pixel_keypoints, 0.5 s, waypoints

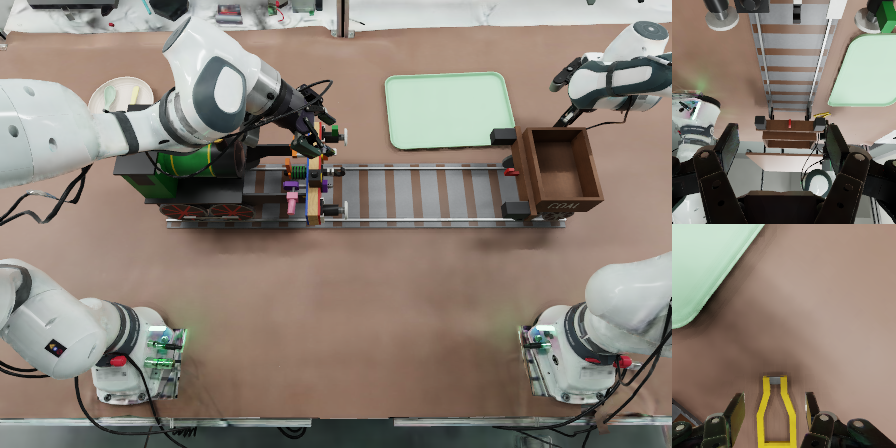R 652 -281 1152, -1 35 94, 73 -64 24, 52. L -9 -184 839, 66 30 69, 1 -92 38, 72. Camera 1039, -1 -35 -94

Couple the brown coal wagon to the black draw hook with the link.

R735330544708377539721360537 L454328499496346498495396502
